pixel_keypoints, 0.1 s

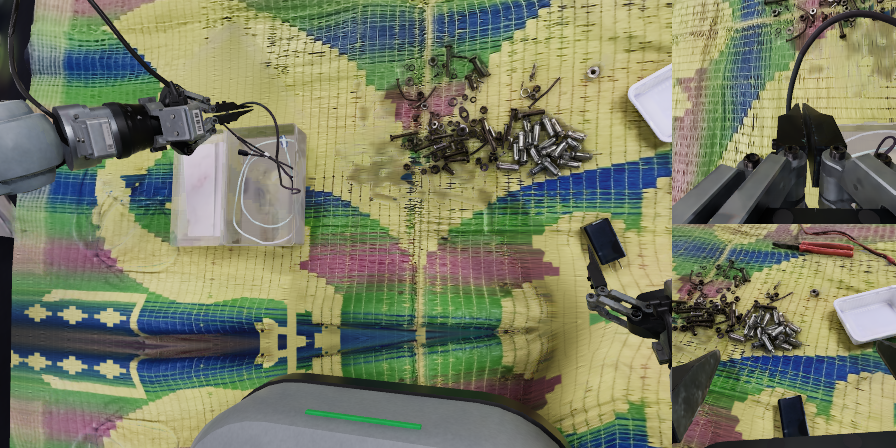R 335 10 558, 0 -76 65, 91 -28 -32, 101. L -127 -165 718, 78 -28 57, 13 95 29, 3. Camera 850, -34 -2 -94

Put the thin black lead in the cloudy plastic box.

L346381514423368518421350521
